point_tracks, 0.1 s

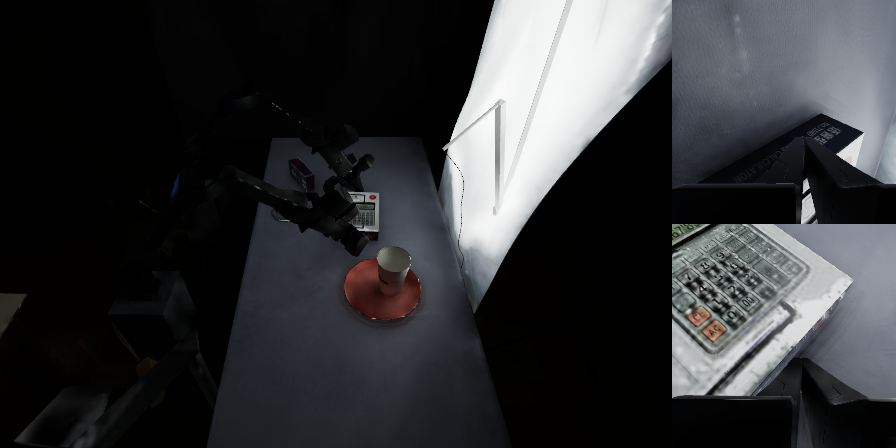R 56 37 1147, 61 28 74, 58 48 -65, 0. L 82 -107 1285, 62 71 33, 75 -42 -50, 1. Camera 849, -1 -72 -69
0: (329.6, 225.4, 1.058)
1: (353.1, 235.2, 1.154)
2: (357.4, 238.7, 1.141)
10: (338.6, 162.9, 1.246)
11: (363.9, 189.6, 1.280)
12: (358.8, 192.7, 1.290)

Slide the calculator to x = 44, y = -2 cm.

0: (327.0, 227.6, 1.051)
1: (350.2, 236.5, 1.149)
2: (355.1, 240.5, 1.134)
10: (335.5, 166.6, 1.236)
11: (361.1, 193.6, 1.269)
12: (355.5, 196.8, 1.280)
